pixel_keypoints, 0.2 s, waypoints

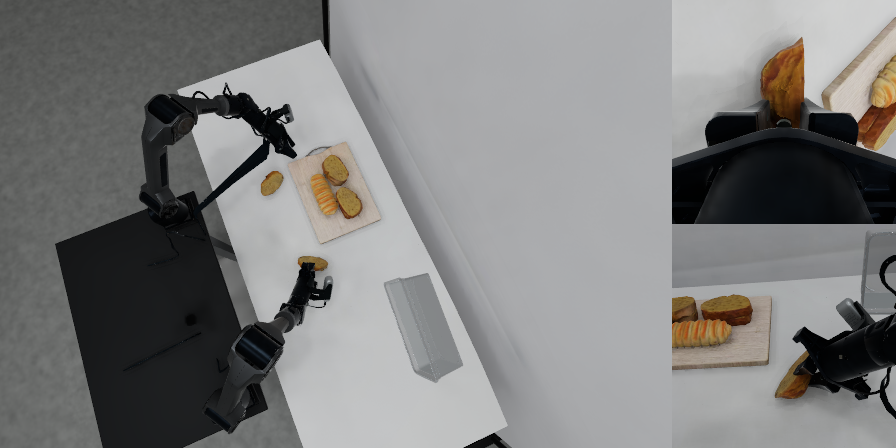R -85 156 1141, 18 -48 86, 1 -87 -49, 21. L -153 -261 1149, 62 46 63, -20 -68 70, 59. Camera 1183, 0 -22 -98

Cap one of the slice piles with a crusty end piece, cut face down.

R467601500476572498476562502 L431355500455381497458397503
